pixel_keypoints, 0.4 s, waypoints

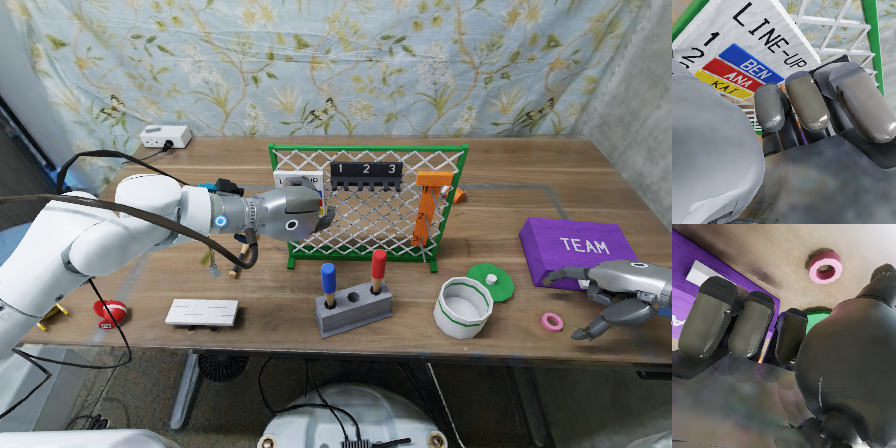R 433 161 629, -24 67 70, 2 73 -69, 92, tips -67 -109 234, -70 -223 234, -22 -139 139, -2 -145 134, 13 -153 126. L -68 -44 649, 4 -48 88, 100 1 -3, 92, tips -64 120 217, -69 231 217, -21 151 135, -3 156 125, 14 163 110. Camera 630, -2 -69 -73

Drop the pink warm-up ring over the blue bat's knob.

R786574500718589503749674497t500500500i500500500 L453571313508507332438508360r500500500
